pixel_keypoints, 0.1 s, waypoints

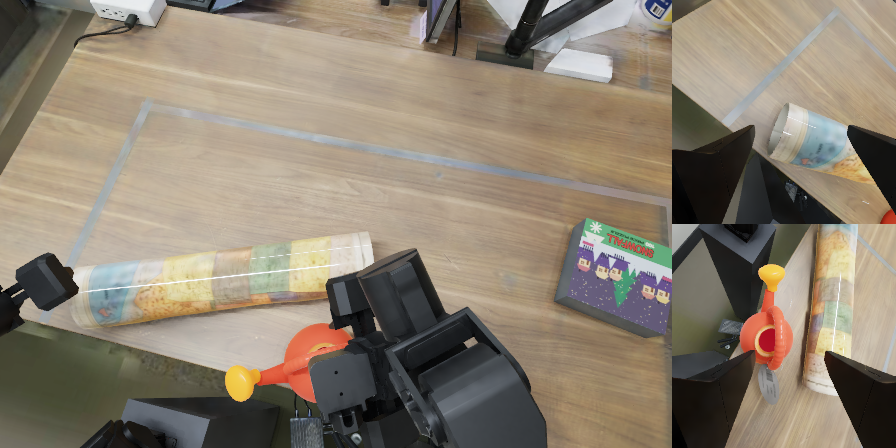R 9 156 534, -45 18 88, -24 -97 7, 62. L -413 90 618, 1 -22 97, 87 -48 -12, 86. Camera 765, -1 -36 -93

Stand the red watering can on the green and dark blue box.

R554707544508744535493642536 L142654501237570500179622501
